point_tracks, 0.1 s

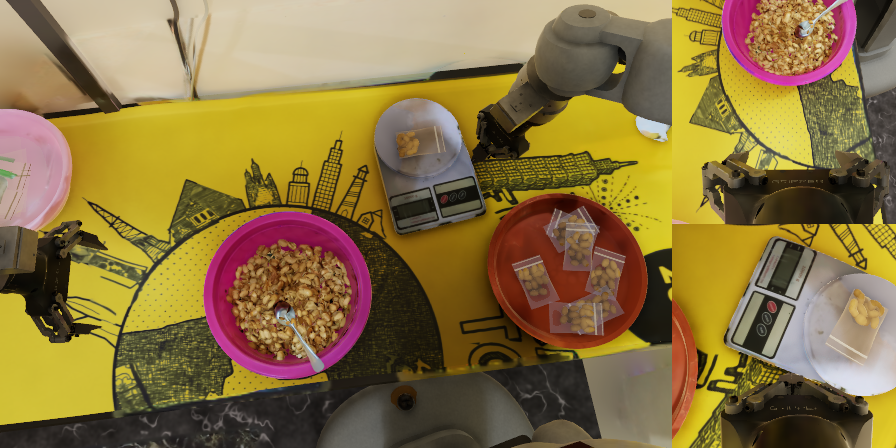R 237 -109 913, -19 33 93, -60 -79 15, 0. L -309 85 715, 26 24 94, 3 97 -26, 102. Camera 868, -1 -29 -96
0: (509.0, 125.4, 0.802)
1: (478.1, 164.8, 0.912)
2: (470.6, 155.8, 0.915)
10: (34.2, 273.9, 0.602)
11: (101.2, 334.1, 0.699)
12: (108.2, 243.3, 0.730)

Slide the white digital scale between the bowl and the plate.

0: (495.0, 134.5, 0.799)
1: (464.3, 174.0, 0.908)
2: (457.2, 164.8, 0.911)
10: (34.3, 274.0, 0.602)
11: (101.3, 334.1, 0.699)
12: (108.3, 243.3, 0.730)
